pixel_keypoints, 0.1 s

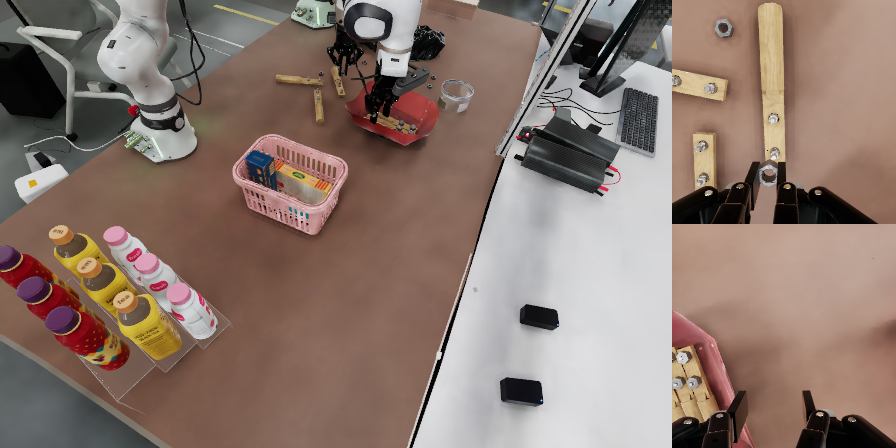R 132 -325 1086, -7 59 80, -74 51 -44, 50. L 26 -576 1360, -8 60 80, 99 -6 15, 19. Camera 852, 6 -59 -80

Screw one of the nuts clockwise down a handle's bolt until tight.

R551285500552332502534347498 L509230497510277497504277499
